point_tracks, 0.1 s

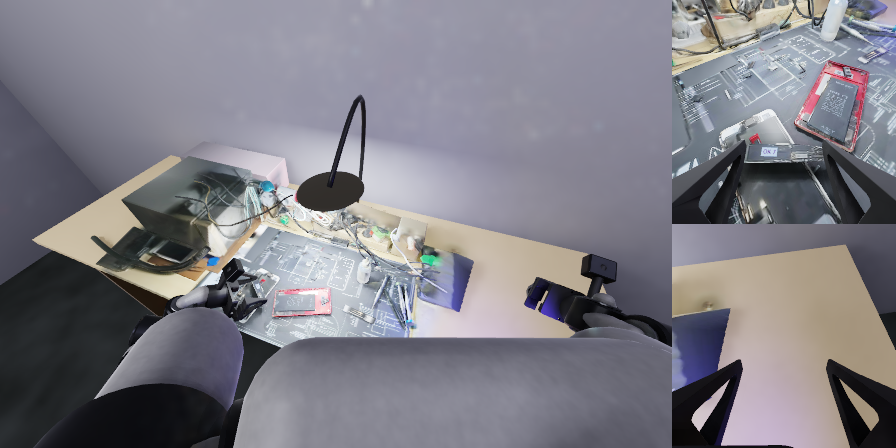R 491 170 535, 34 6 94, 87 36 -34, 89. L -217 182 658, 72 5 69, 53 61 -59, 80. Base. Camera 633, 1 -69 -72
0: (588.7, 315.6, 0.422)
1: (526.1, 288.3, 0.553)
2: (583.0, 311.1, 0.517)
10: (211.0, 296.6, 0.576)
11: (264.1, 304.0, 0.629)
12: (252.2, 276.2, 0.688)
base: (0.000, 0.000, 0.000)

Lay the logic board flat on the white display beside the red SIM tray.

0: (588.7, 315.6, 0.422)
1: (526.1, 288.3, 0.553)
2: (582.9, 311.1, 0.517)
10: (205.6, 300.9, 0.576)
11: (258.4, 307.5, 0.630)
12: (249.0, 282.1, 0.684)
